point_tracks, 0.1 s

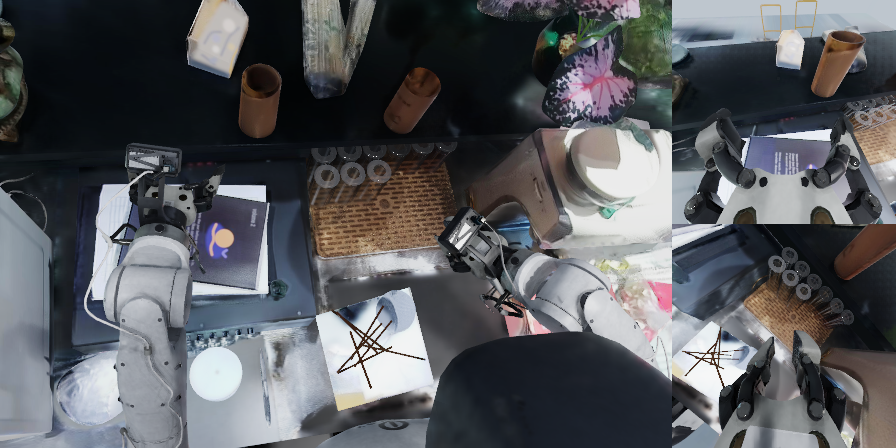R 192 16 921, -61 -38 69, 62 -77 13, 24. L -251 -100 832, -2 -80 60, 98 9 15, 120. Camera 1072, 20 -35 -92
0: (499.7, 262.0, 0.838)
1: (436.1, 242.7, 0.918)
2: (451.0, 223.4, 0.924)
10: (167.0, 221.5, 0.760)
11: (224.2, 166.4, 0.843)
12: (134.3, 157.2, 0.821)

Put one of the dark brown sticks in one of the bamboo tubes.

0: (497.0, 271.8, 0.841)
1: (432.6, 259.8, 0.922)
2: (441.6, 239.3, 0.925)
